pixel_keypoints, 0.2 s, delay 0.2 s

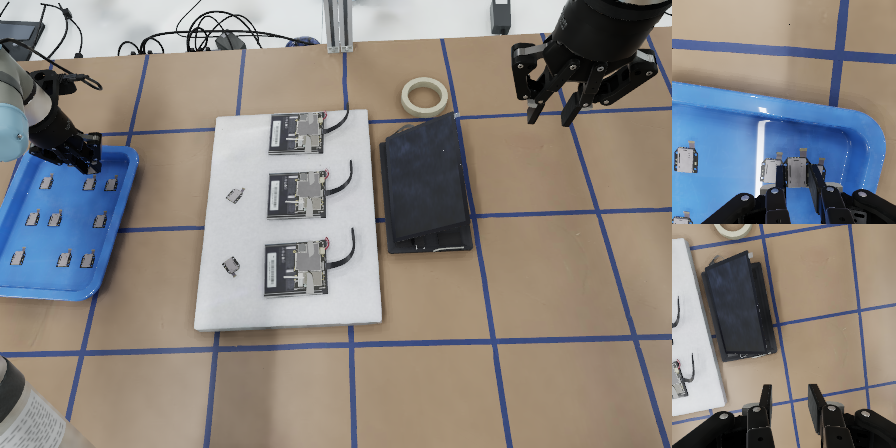R 252 -130 507, 7 41 91, 99 10 -12, 34. L -502 -117 882, 5 41 91, 99 -12 0, 24. Camera 778, -5 -41 -91

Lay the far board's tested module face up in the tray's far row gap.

R762210500687332500739337499 L176374497223426496214426498
